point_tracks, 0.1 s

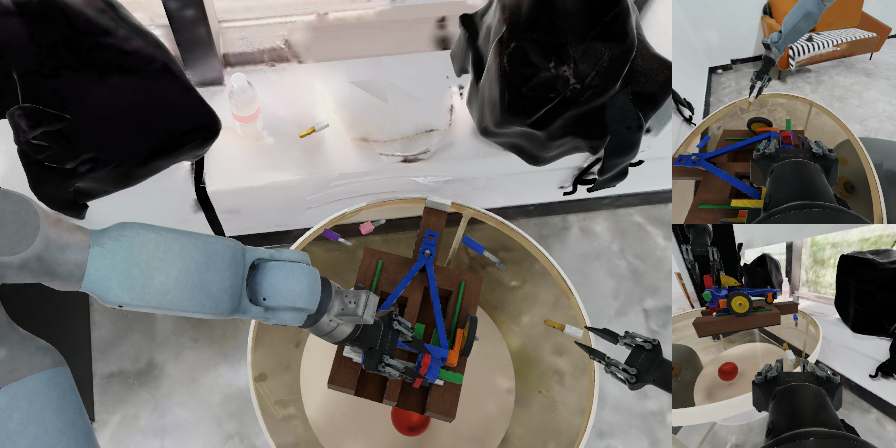R 436 198 1180, -70 -33 63, 62 -73 30, 32. L 135 216 1036, 68 45 57, -27 88 -38, 36. Camera 1232, 0 -40 -92
0: (653.8, 369.3, 1.104)
1: (577.7, 348.9, 1.172)
2: (592.8, 325.6, 1.188)
10: (372.8, 336.7, 0.967)
11: (419.9, 382.5, 1.025)
12: (427.8, 347.4, 1.047)

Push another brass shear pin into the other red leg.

0: (650.4, 367.9, 1.109)
1: (574.9, 347.6, 1.177)
2: (590.0, 324.4, 1.193)
